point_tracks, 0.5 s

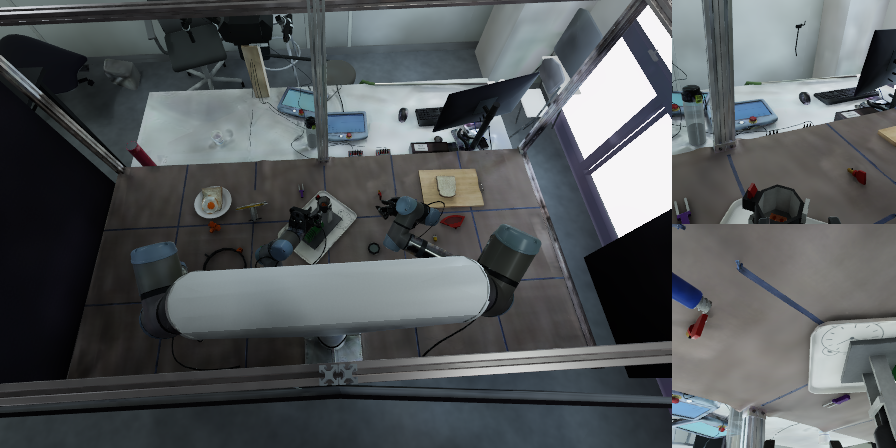R 217 -91 1629, -58 -21 79, -68 65 -33, 40. L -96 -58 1514, 38 -53 76, 92 30 -25, 41. Camera 1651, 0 -42 -91
0: (399.0, 209.5, 1.535)
1: (384.8, 201.3, 1.639)
2: (377.0, 209.1, 1.619)
10: (302.5, 225.3, 1.423)
11: (320.8, 212.9, 1.506)
12: (308.5, 209.0, 1.521)

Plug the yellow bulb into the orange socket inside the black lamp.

0: (437.1, 214.9, 1.497)
1: (425.1, 213.5, 1.619)
2: (415.7, 218.7, 1.597)
10: (302.5, 225.3, 1.423)
11: (320.7, 212.9, 1.506)
12: (308.6, 209.1, 1.521)
